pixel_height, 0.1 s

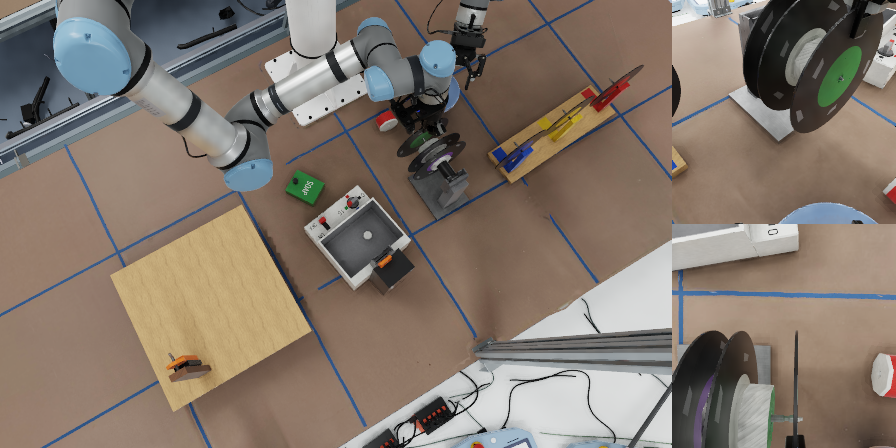R 242 1230 597, 7 100 0, -52 3 85, 3. L 341 1292 762, -12 74 -66, -98 0 18, 75. Camera 1445, 0 97 26, 100 0 0

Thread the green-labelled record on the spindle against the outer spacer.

R427129217500500500497 L453086152500500500501
